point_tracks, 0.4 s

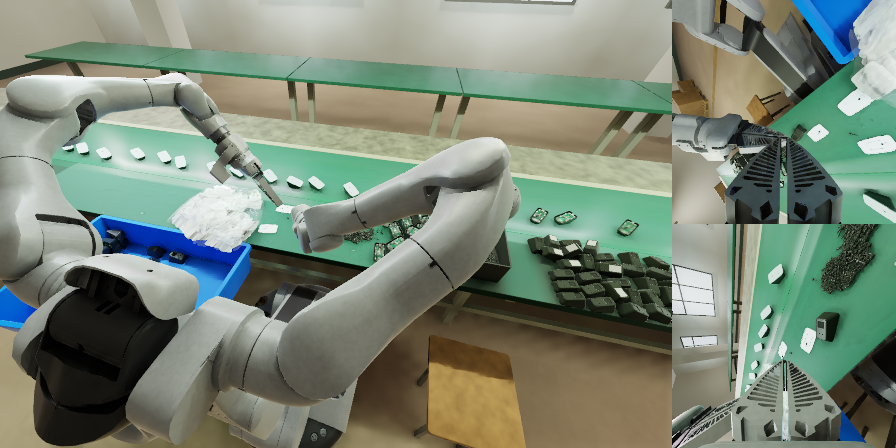R -124 -25 891, -27 -14 95, 19 96 20, 3. L -191 -72 859, 58 73 36, -41 -11 90, 8. Camera 751, 1 -70 -71
0: (305.0, 221.3, 0.777)
1: (298.9, 213.2, 0.889)
2: (300.3, 219.8, 0.893)
10: (252.1, 172.7, 0.816)
11: (276.7, 201.9, 0.872)
12: (278.5, 202.2, 0.846)

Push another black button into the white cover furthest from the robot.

0: (295.2, 220.8, 0.758)
1: (286.7, 213.3, 0.866)
2: (289.2, 218.9, 0.872)
